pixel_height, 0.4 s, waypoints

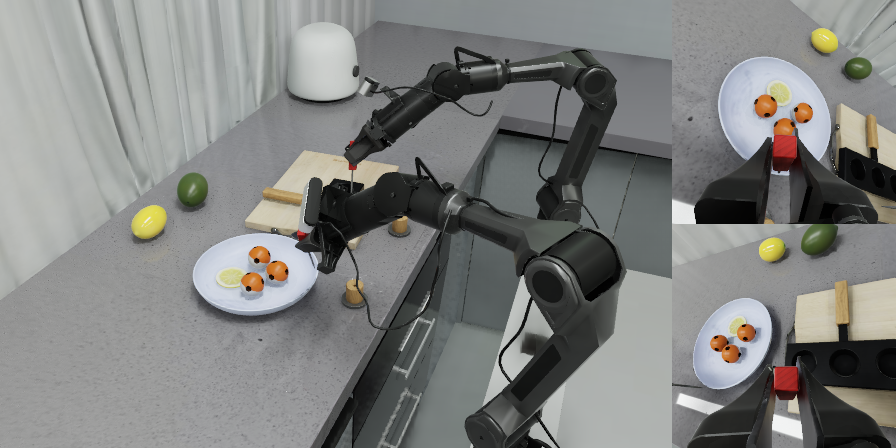R 31 575 1082, -76 64 -11, 20 39 90, 13. L -48 599 842, -64 65 41, 14 -42 90, 13. Camera 747, 0 56 83, 100 0 0

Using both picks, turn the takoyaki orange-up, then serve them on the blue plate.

R401159162537485513487 L345229160478552534487
